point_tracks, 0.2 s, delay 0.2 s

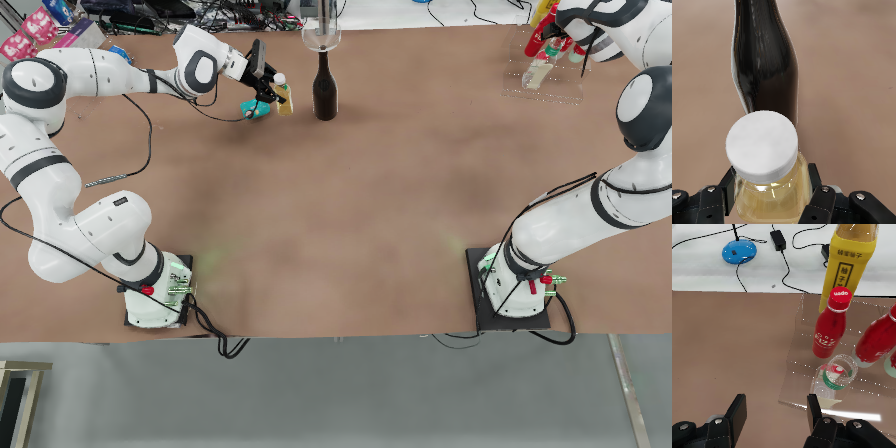R 635 -549 1122, -8 -21 97, 99 -11 6, 56. L -177 -438 1290, 73 24 64, 1 93 -36, 58. Camera 1158, -1 -37 -93
0: (583.3, 23.1, 1.005)
1: (541.6, 36.5, 1.120)
2: (566.8, 34.3, 1.124)
10: (251.9, 75.4, 1.213)
11: (282.5, 102.5, 1.276)
12: (283.5, 83.5, 1.304)

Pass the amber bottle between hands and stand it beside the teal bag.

0: (605.4, 11.1, 1.009)
1: (563.6, 24.9, 1.126)
2: (589.6, 23.8, 1.126)
10: (249.5, 76.1, 1.227)
11: (280.6, 97.4, 1.297)
12: (280.8, 88.3, 1.311)
